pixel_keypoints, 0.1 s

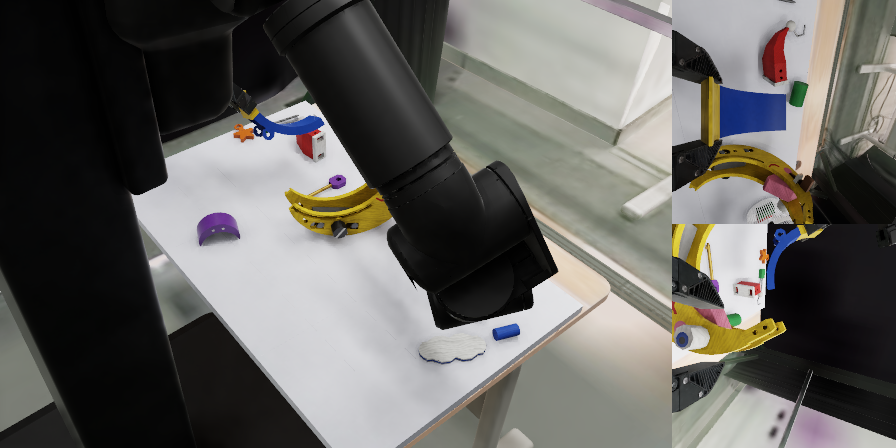R 125 -98 1169, -18 -52 83, 95 -32 1, 58. L -167 -219 1298, 71 54 45, 40 22 -89, 61. Camera 898, 0 -73 -68

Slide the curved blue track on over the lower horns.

R593457510552415509592395509 L360263500414326514408324486
